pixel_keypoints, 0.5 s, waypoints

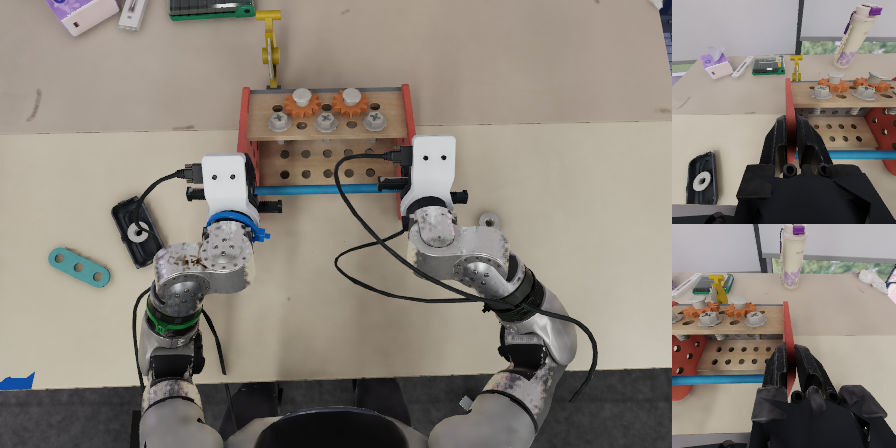R 104 -91 724, -3 -70 71, 100 -2 2, 10. L -126 -84 721, -3 -77 64, 100 -2 2, 11. Camera 847, 1 -26 -97

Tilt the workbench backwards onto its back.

R598512492576414492591413491 L401534493417425493401425493
